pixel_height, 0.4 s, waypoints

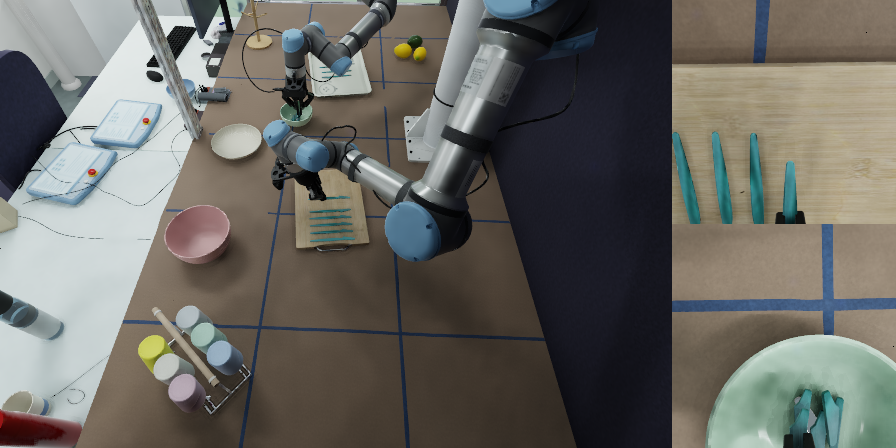R -154 950 1230, 0 100 0, -100 -1 4, 10. L -47 932 755, 37 93 3, -7 0 100, 9. Camera 994, 0 82 57, 100 0 0

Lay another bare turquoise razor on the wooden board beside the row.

R300111045500500500512 L322197060500500500491
